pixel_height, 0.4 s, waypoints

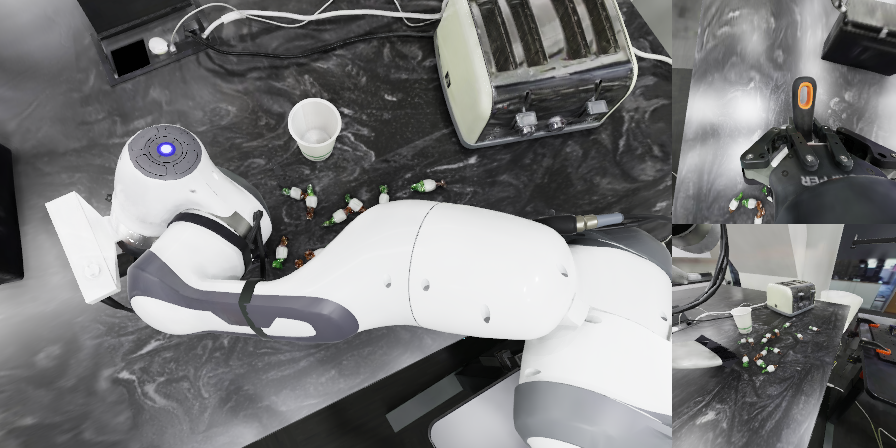R -307 813 142, -41 90 -17, -45 -4 89, 35. Camera 955, 0 97 24, 100 0 0

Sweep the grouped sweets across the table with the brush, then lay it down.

R119258156493513504465
